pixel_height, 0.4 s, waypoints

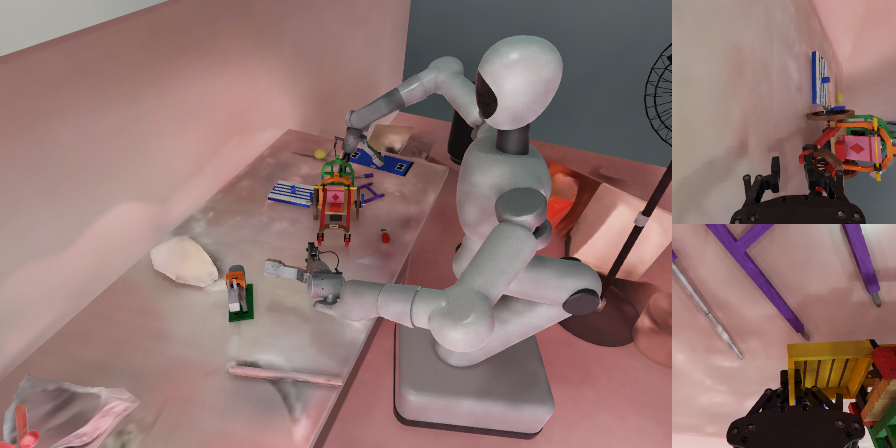R 11 946 1341, -26 97 3, -6 2 -100, 5. L -83 912 883, -24 47 85, 9 -86 50, 27. Camera 1016, 0 66 75, 100 0 0

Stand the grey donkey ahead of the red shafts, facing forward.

R339178070500500500495 L290269098457478515501
